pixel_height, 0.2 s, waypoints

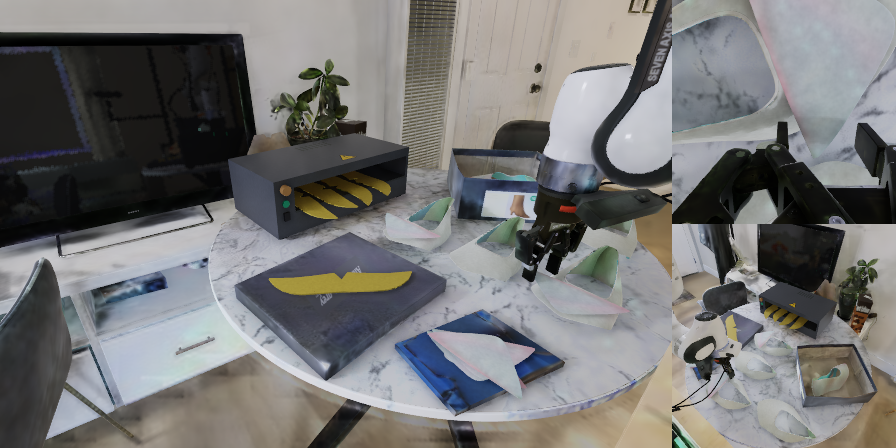R 368 382 552, 0 100 0, -93 0 -37, 54. Camera 445, -1 45 89, 100 2 0

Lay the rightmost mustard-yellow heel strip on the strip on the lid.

R543266076500500500499
